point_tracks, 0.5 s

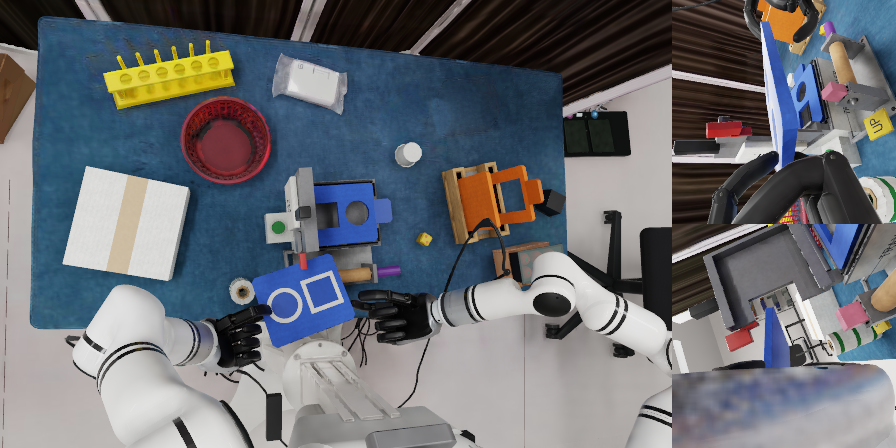R 40 132 784, -89 -45 -6, -28 43 86, 32, tips -11 96 120, -29 122 146, -26 72 85, -38 80 64, -56 81 57. L -108 142 738, 58 -64 50, -27 43 86, 8, tips 19 99 104, 47 114 133, 41 79 83, 54 82 67, 68 86 54. Camera 949, 25 -6 -97
0: (419.2, 329.5, 0.791)
1: (363.6, 295.4, 0.761)
2: (354.1, 303.8, 0.806)
3: (-0.011, 0.096, 0.120)
4: (-0.029, 0.122, 0.146)
5: (-0.026, 0.072, 0.085)
6: (-0.038, 0.080, 0.064)
7: (-0.056, 0.081, 0.057)
10: (218.6, 369.0, 0.678)
11: (269.0, 312.3, 0.750)
12: (271.5, 307.8, 0.726)
13: (0.019, 0.099, 0.104)
14: (0.047, 0.114, 0.133)
15: (0.041, 0.079, 0.083)
16: (0.054, 0.082, 0.067)
17: (0.068, 0.086, 0.054)

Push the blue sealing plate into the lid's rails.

0: (409.7, 320.2, 0.764)
1: (348.6, 286.2, 0.741)
2: (342.7, 294.9, 0.794)
10: (218.6, 368.9, 0.678)
11: (269.4, 311.7, 0.747)
12: (271.2, 308.5, 0.730)
